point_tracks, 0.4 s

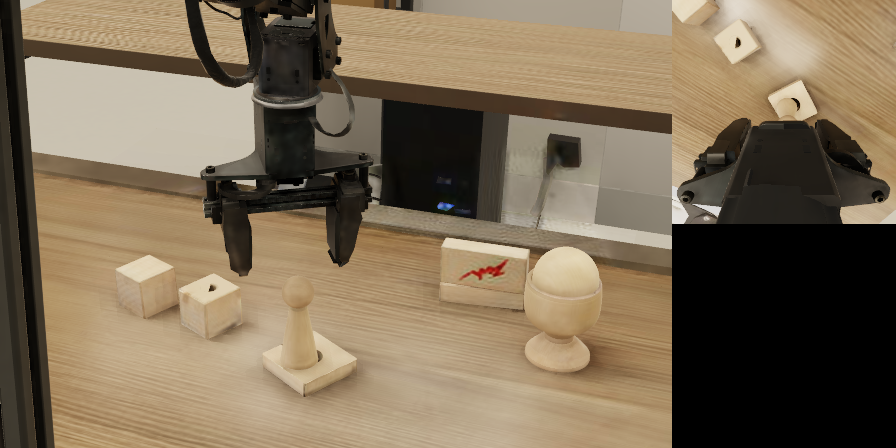R -28 13 626, 0 89 46, 98 -10 19, 50. Camera 382, 0 -90 -45
0: (286.9, 55.1, 0.571)
1: (233.1, 251.2, 0.619)
2: (346.9, 239.7, 0.633)

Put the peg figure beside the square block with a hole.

0: (290.3, 56.9, 0.572)
1: (236.6, 253.7, 0.619)
2: (351.2, 242.1, 0.632)
